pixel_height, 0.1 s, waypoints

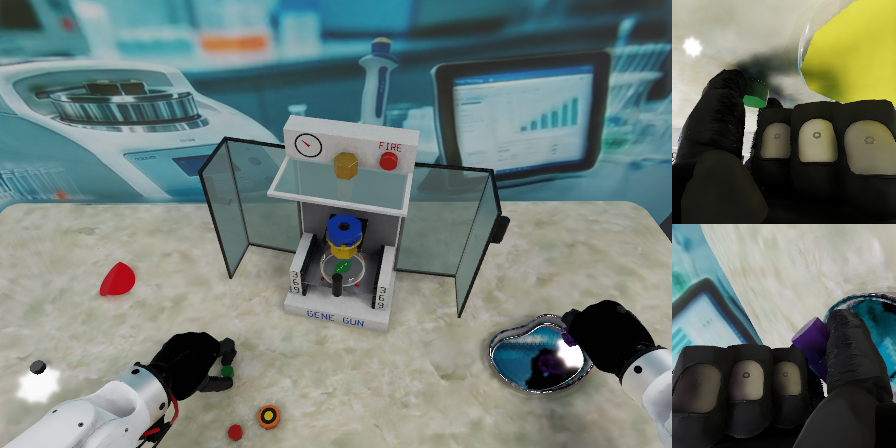R 446 656 380, 29 84 46, 24 41 -88, 24, tips -34 -109 211, -35 -154 210, -15 -109 143, -2 -110 132, 8 -111 124. L -187 703 329, 61 79 12, -18 0 98, 17, tips -21 114 208, -23 152 206, -10 112 139, 3 112 130, 13 114 120. Camera 715, 0 72 70, 100 0 0

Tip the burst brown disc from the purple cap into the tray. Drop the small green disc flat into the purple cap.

R589328064504500486483t500500500i499499500 L229370012500501500483t500500500i500500500
